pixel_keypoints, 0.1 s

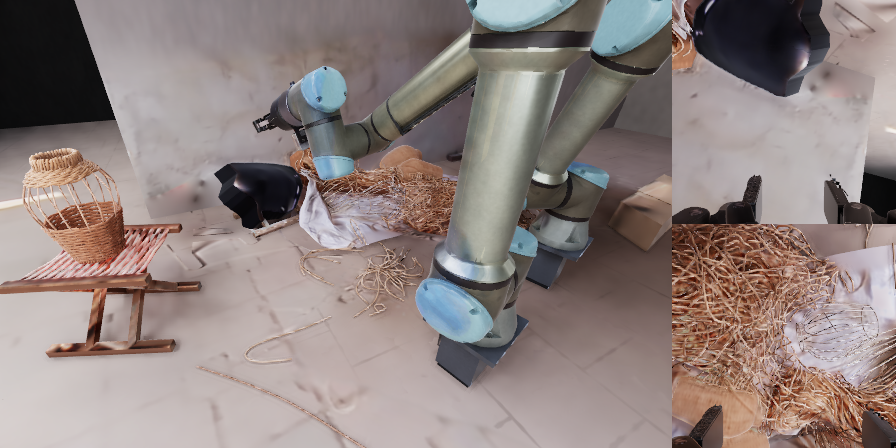R 460 -466 1115, -29 67 68, -92 0 -40, 88. L -178 -262 807, -53 -8 84, -75 50 -43, 42. Camera 670, 0 -86 -50

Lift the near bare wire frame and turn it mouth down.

R635272544629327531605316545 L450335500423356502441345498
